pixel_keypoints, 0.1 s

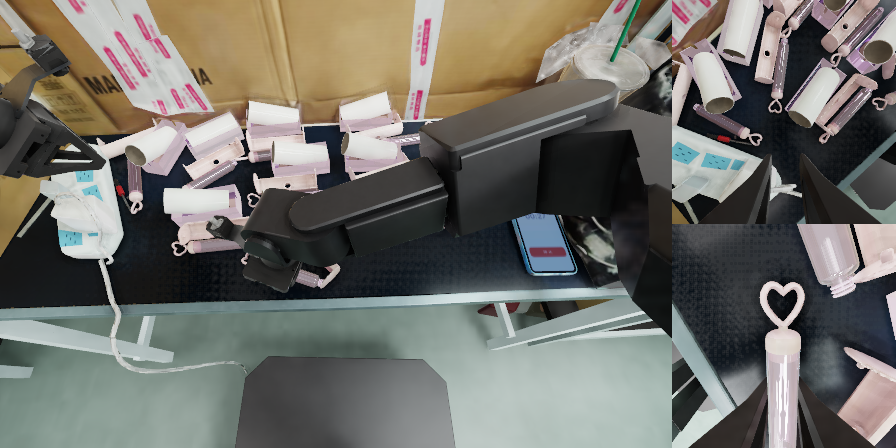R -88 76 494, -11 45 89, 33 -82 46, 20. L -326 -88 396, 28 15 95, 76 57 -32, 22. Base. Camera 484, 0 -48 -88

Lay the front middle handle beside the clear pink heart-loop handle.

R439509440442567462448549444 L131332500263412502249390498 B500500500
